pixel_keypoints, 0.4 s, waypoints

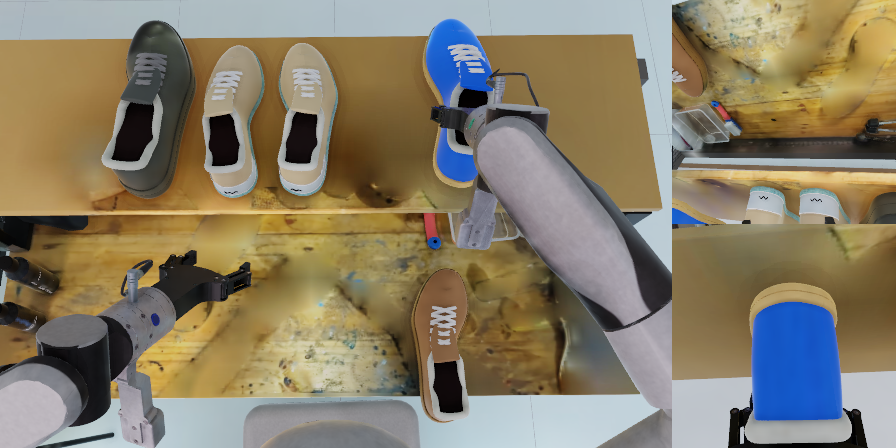R 181 -149 830, 3 -30 95, -100 -7 1, 62. L -153 54 773, 31 -29 90, -95 -18 27, 69. Camera 1118, 0 -31 -95

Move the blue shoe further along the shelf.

R646372529643353526614350525 L327620500350552500412574500
